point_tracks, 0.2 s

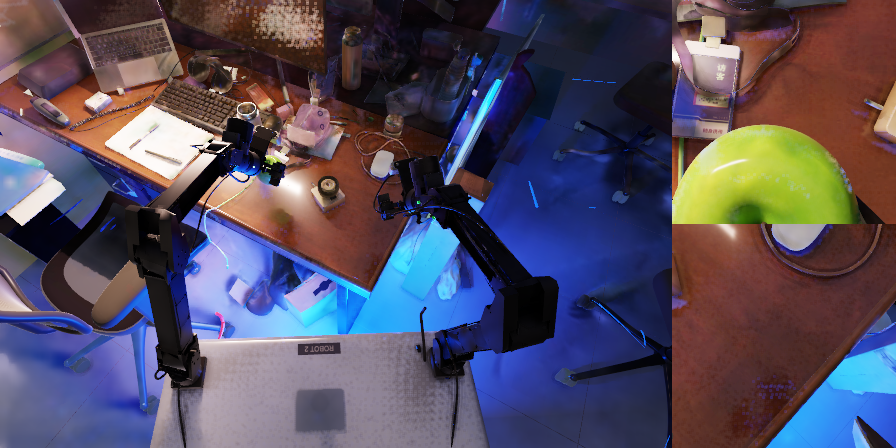R 170 -59 923, -16 -7 99, 96 -24 14, 87. L -187 -152 1007, 29 0 96, 88 39 -26, 79. Camera 886, 0 -54 -84
0: (420.9, 201.2, 0.805)
1: (382.7, 205.9, 0.915)
2: (422.1, 196.2, 0.930)
10: (246.0, 162.8, 0.892)
11: (283.7, 175.9, 0.994)
12: (254.3, 163.4, 1.020)

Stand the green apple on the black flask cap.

0: (421.0, 201.2, 0.805)
1: (382.8, 205.9, 0.915)
2: (422.1, 196.2, 0.930)
10: (253.2, 163.8, 0.880)
11: (288.0, 174.8, 0.985)
12: (263.0, 164.1, 1.005)
